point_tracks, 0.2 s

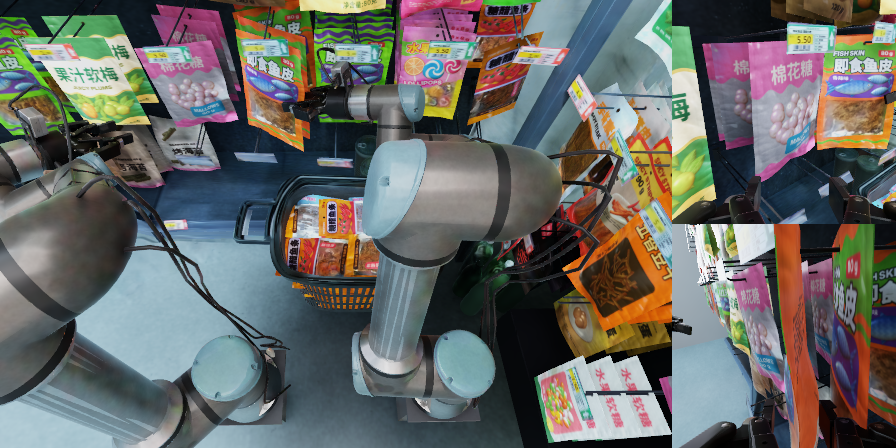R -109 -298 906, -89 -14 44, 41 -68 61, 40. L -487 -208 834, 57 -45 69, 79 51 -33, 59. Camera 1172, 0 -55 -84
0: (334.7, 102.7, 0.853)
1: (285.5, 108.8, 0.887)
2: (297.3, 97.0, 0.924)
10: (63.2, 148.5, 0.752)
11: (131.3, 139.8, 0.821)
12: (110.1, 124.7, 0.847)

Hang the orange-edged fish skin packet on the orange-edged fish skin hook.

0: (336.1, 102.1, 0.857)
1: (287.9, 105.6, 0.896)
2: (301.0, 94.2, 0.931)
